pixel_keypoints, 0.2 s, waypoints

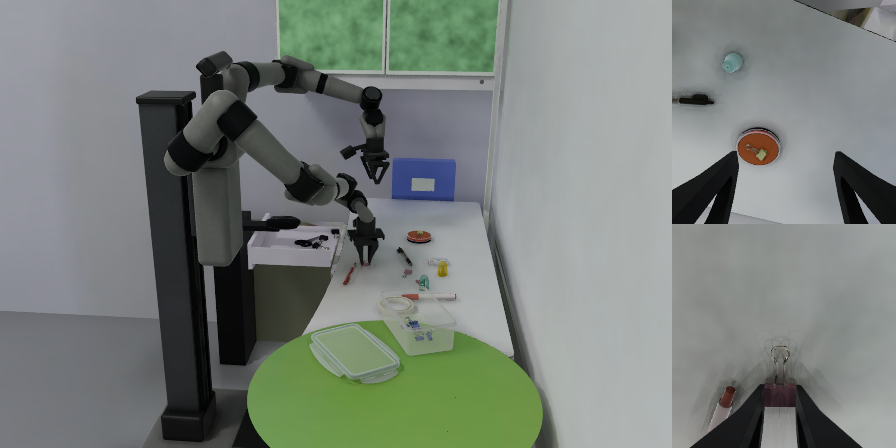R 88 110 2060, 0 94 34, 99 -5 14, 17. L 123 -146 2208, 1 94 34, -24 -33 91, 60. Camera 815, 0 -94 -34

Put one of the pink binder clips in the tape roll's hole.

R530491496526547497533547496 L539377500535426502542438498
